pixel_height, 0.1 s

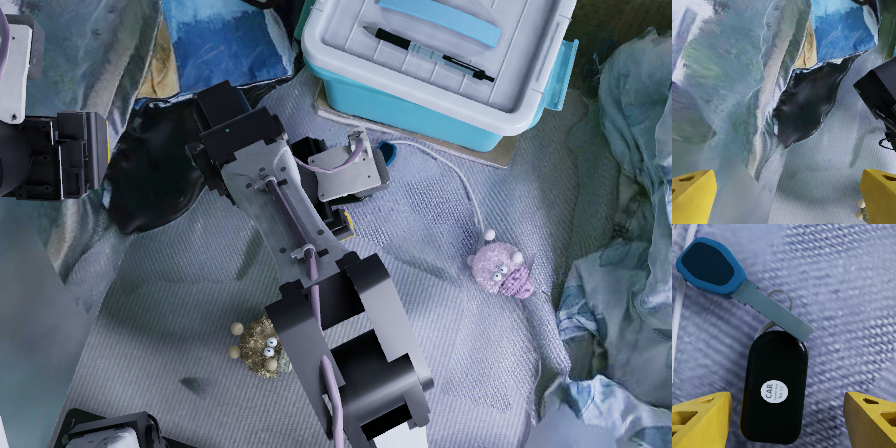R -1 939 252, 49 87 11, 28 -3 -96, 56. L -248 635 224, 2 87 49, 100 0 -4, 74. Camera 954, 0 97 23, 100 0 0

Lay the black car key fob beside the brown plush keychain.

R338193016501500501485 L035135318500500500499
